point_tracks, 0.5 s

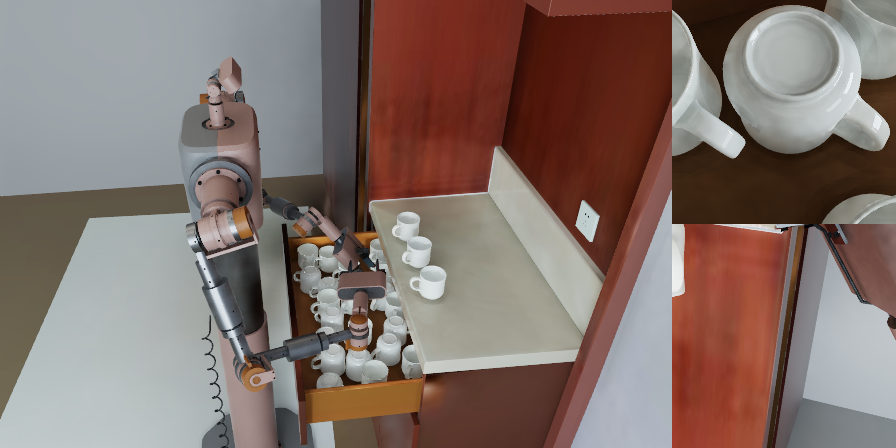R 90 130 1889, 9 -48 87, -99 6 14, 78. L 115 166 2067, 63 69 35, -16 56 -81, 78. Camera 1440, 0 -83 -56
0: (362.2, 286.2, 1.785)
1: (379.5, 263.7, 1.882)
2: (349.0, 265.4, 1.896)
10: (347.3, 248.3, 2.025)
11: (367.1, 280.4, 2.027)
12: (370.4, 262.9, 2.107)

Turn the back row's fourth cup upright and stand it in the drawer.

0: (362.1, 286.1, 1.785)
1: (379.5, 263.7, 1.882)
2: (349.0, 265.3, 1.896)
10: (350.2, 253.3, 2.029)
11: (370.0, 285.3, 2.032)
12: (373.2, 267.5, 2.111)
